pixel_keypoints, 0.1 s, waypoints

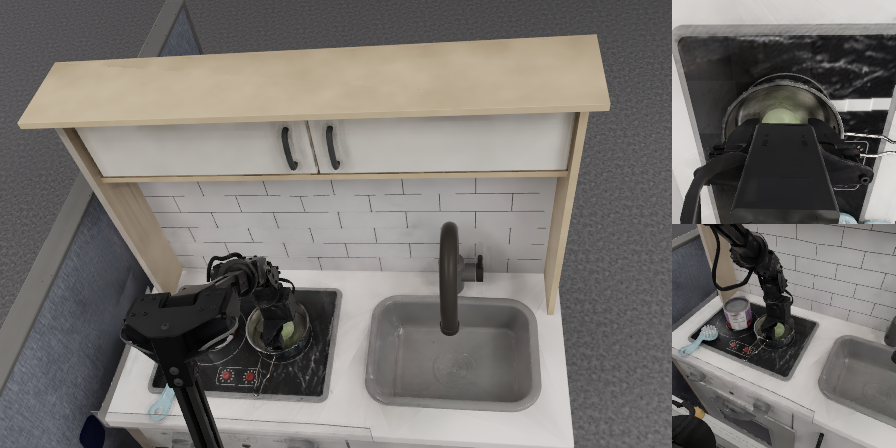R -86 161 1026, 16 64 76, -13 77 -62, 42. Camera 886, -15 -64 -76

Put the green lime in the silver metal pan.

R420567470445608475436665472
